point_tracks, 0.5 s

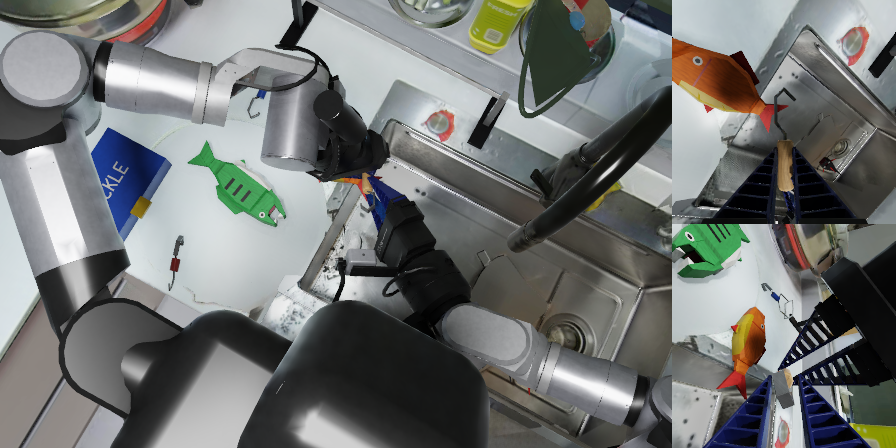R 54 -58 931, -50 -72 47, 15 -61 -78, 28. L 48 -83 941, 34 12 93, 93 -21 -31, 16. Camera 1203, 0 -19 -98
0: (412.4, 243.4, 0.875)
1: (367.0, 197.3, 0.950)
2: (372.9, 177.6, 0.913)
10: (341.2, 155.6, 0.829)
11: (376.2, 169.9, 0.935)
12: (355.1, 175.3, 0.947)

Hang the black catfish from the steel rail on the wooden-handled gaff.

0: (411.4, 242.1, 0.876)
1: (367.7, 190.8, 0.941)
2: (370.1, 182.6, 0.925)
10: (341.2, 155.7, 0.829)
11: (371.4, 171.2, 0.938)
12: (359.7, 174.2, 0.944)
